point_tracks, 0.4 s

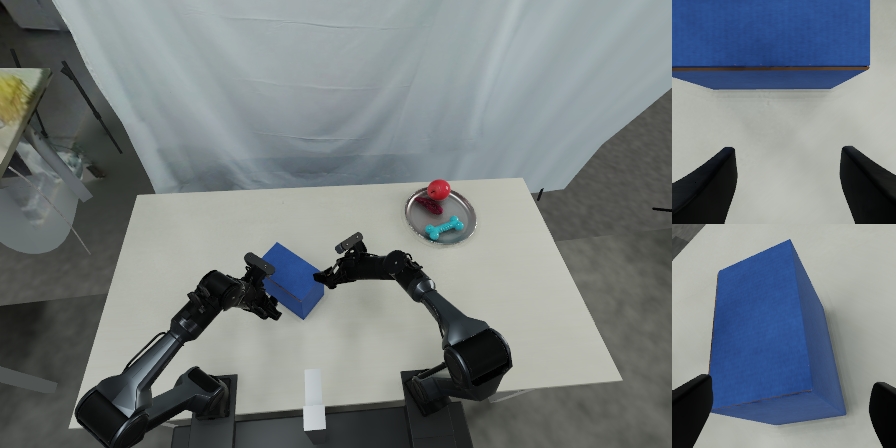R -15 122 948, -73 12 67, 62 -30 73, 90. L -183 189 889, 18 29 94, 82 49 -30, 59. Camera 1054, 3 -56 -83
0: (365.6, 267.7, 0.868)
1: (316.9, 277.8, 0.908)
2: (342.7, 261.5, 0.988)
10: (242.9, 294.5, 0.776)
11: (275.2, 308.0, 0.877)
12: (251.5, 290.6, 0.901)

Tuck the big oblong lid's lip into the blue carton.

0: (367.1, 265.9, 0.853)
1: (316.9, 275.4, 0.891)
2: (342.4, 258.4, 0.972)
10: (242.8, 294.6, 0.776)
11: (275.2, 308.1, 0.877)
12: (251.4, 290.6, 0.901)
